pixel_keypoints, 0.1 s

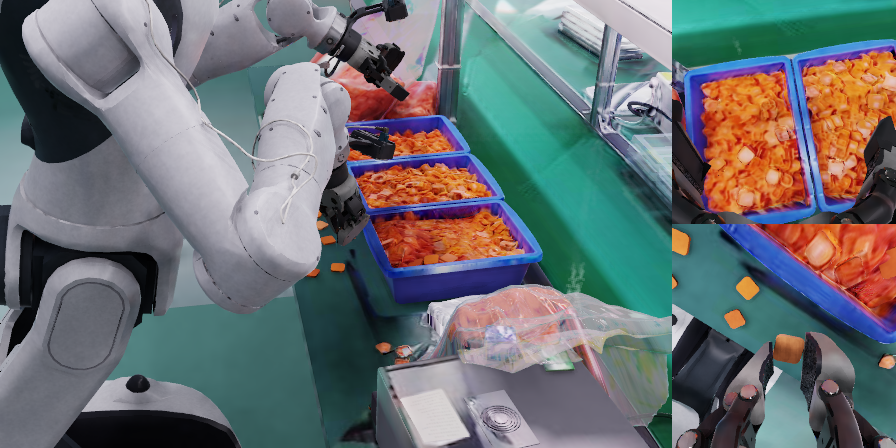R 16 12 1329, 22 71 67, 71 35 -61, 22. L 121 -252 1563, 82 47 34, 5 53 -85, 121. Camera 787, 0 -86 -51

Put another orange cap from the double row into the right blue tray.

R511421502523506497532513508
